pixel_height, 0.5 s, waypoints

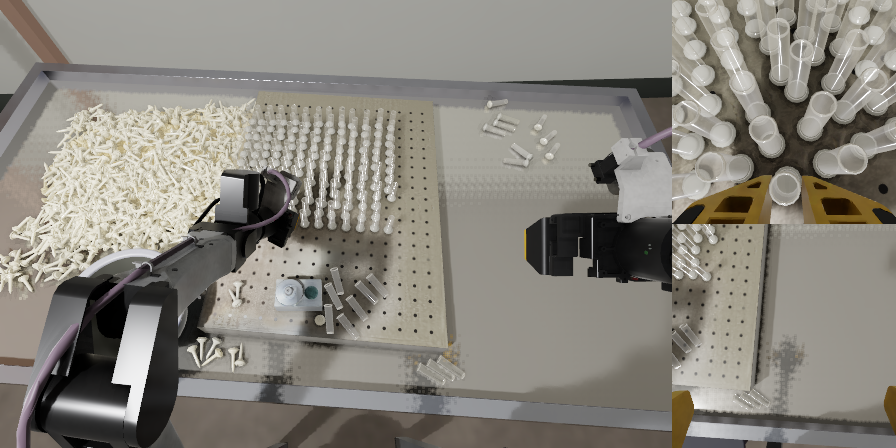R 289 382 181, -2 87 49, 100 1 2, 94. L -104 648 372, 34 72 61, 88 0 -48, 13. Camera 701, 0 88 47, 100 0 0

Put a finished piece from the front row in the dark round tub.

R581242319 L264209117494502504487
